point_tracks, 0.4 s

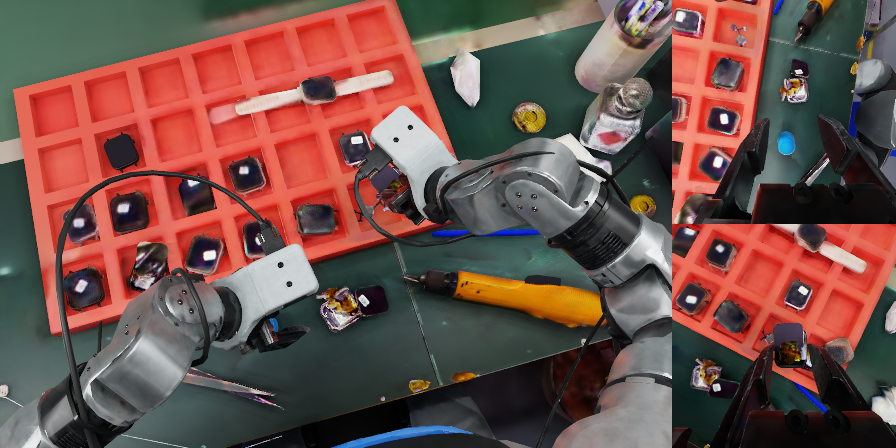R 71 -44 686, -35 -11 93, 73 -65 20, 36. L -51 89 640, 51 7 86, 42 85 -33, 50. Camera 716, 0 -30 -96
0: (454.4, 192.3, 0.575)
1: (380.7, 201.6, 0.681)
2: (415.3, 170.7, 0.692)
10: (211.4, 313.5, 0.537)
11: (301.9, 337.1, 0.628)
12: (275.9, 278.7, 0.651)

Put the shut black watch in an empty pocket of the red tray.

0: (455.6, 169.7, 0.579)
1: (388.6, 172.6, 0.687)
2: (419.6, 151.7, 0.695)
10: (218.4, 307.4, 0.538)
11: (305.2, 328.9, 0.633)
12: (277.8, 270.5, 0.653)
